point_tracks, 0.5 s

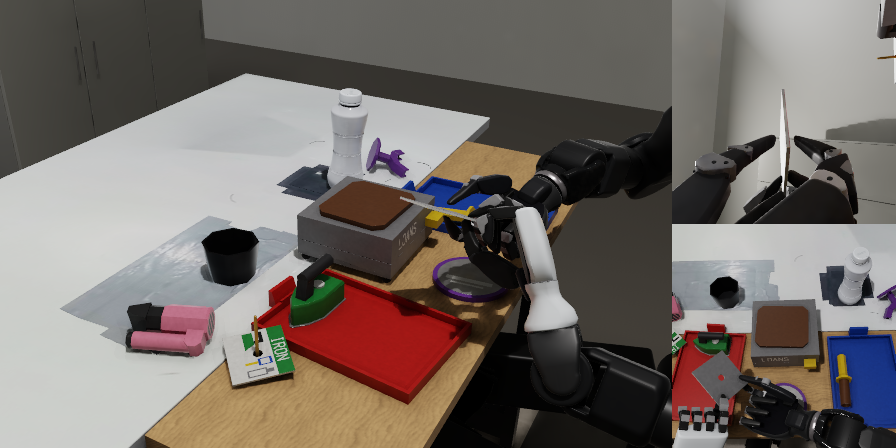R 144 -18 938, -79 -12 -60, -25 96 14, 16, tips 21 76 203, 16 113 201, 3 68 134, -20 76 137, -43 84 138. L 162 -10 897, -69 -42 59, 35 -91 -23, 2, tips 7 98 181, 9 124 177, 20 97 133, 42 104 129, 65 111 125. Camera 578, 1 -88 -48
0: (508.1, 220.8, 1.010)
1: (451.4, 196.4, 0.935)
2: (444.0, 223.1, 0.940)
3: (0.021, 0.076, 0.203)
4: (0.016, 0.113, 0.201)
5: (0.003, 0.068, 0.134)
6: (-0.020, 0.076, 0.137)
7: (-0.043, 0.084, 0.138)
10: (550.9, 259.0, 0.826)
11: (470.2, 207.8, 0.894)
12: (463.3, 223.9, 0.899)
13: (0.007, 0.098, 0.181)
14: (0.009, 0.124, 0.177)
15: (0.020, 0.097, 0.133)
16: (0.042, 0.104, 0.129)
17: (0.065, 0.111, 0.125)

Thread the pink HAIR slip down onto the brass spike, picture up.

0: (528.7, 221.7, 1.028)
1: (475.1, 195.9, 0.953)
2: (466.5, 226.5, 0.959)
10: (538.6, 260.8, 0.820)
11: (458.4, 212.7, 0.892)
12: (451.4, 227.3, 0.894)
13: (0.007, 0.098, 0.182)
14: (0.009, 0.125, 0.177)
